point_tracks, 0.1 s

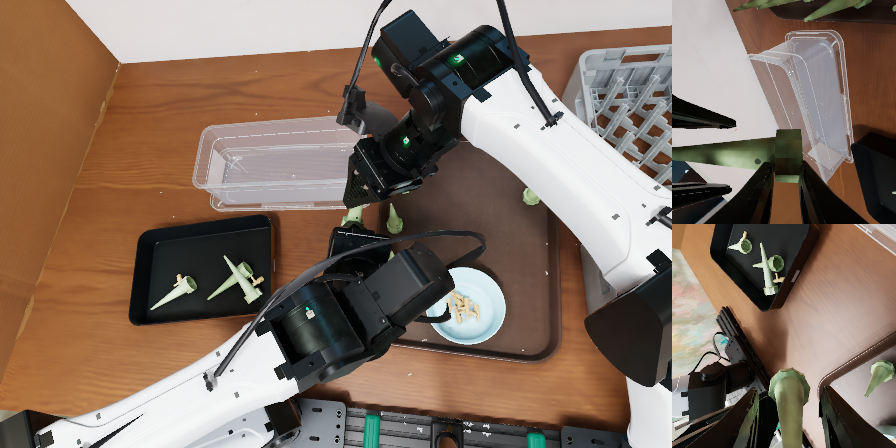R 32 -36 584, -50 49 72, 70 -26 66, 33. L 21 12 590, -1 -53 85, -18 83 52, 14. Camera 754, -19 -38 -91
0: (417.6, 140.2, 0.498)
1: (346.7, 201.2, 0.566)
2: (373.4, 192.7, 0.601)
10: (356.4, 293.0, 0.488)
11: (349.4, 243.3, 0.599)
12: (354.3, 222.7, 0.581)

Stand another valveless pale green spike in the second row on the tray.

0: (414.2, 137.0, 0.498)
1: (343.5, 197.3, 0.568)
2: (371.1, 188.5, 0.603)
10: (356.6, 292.9, 0.488)
11: (350.1, 241.3, 0.597)
12: (354.0, 224.6, 0.583)
